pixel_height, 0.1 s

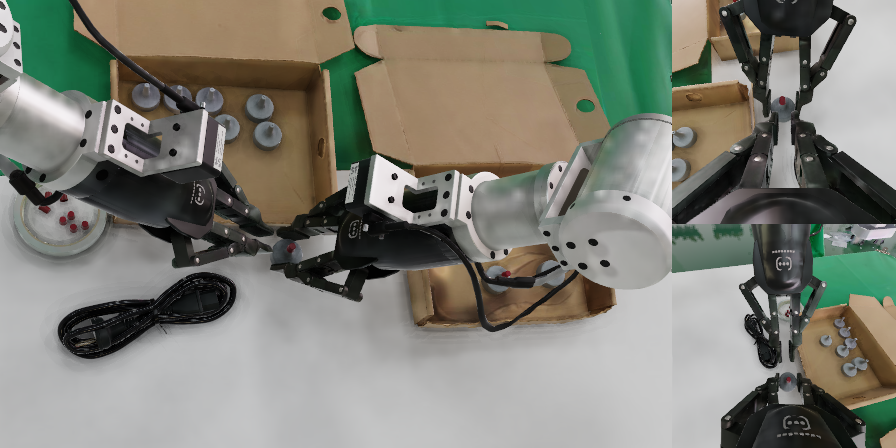R 160 783 231, -49 87 8, 16 0 99, 31. L 118 745 232, 71 71 -4, -6 0 -100, 13. Camera 865, 25 92 31, 97 -26 0

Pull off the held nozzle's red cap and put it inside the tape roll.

R272250082500491500469 L259235122500502500499
